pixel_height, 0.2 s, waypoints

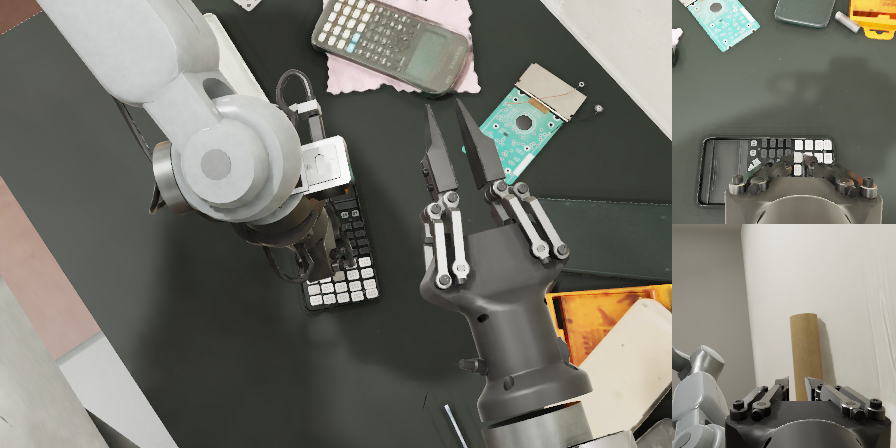R 71 556 283, -27 -15 95, 95 10 29, 21. L 13 928 314, 33 94 7, 20 0 -98, 11. Camera 949, 0 94 35, 100 0 0

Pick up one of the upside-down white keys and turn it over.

R447119395500500500499 L349259019500501499499
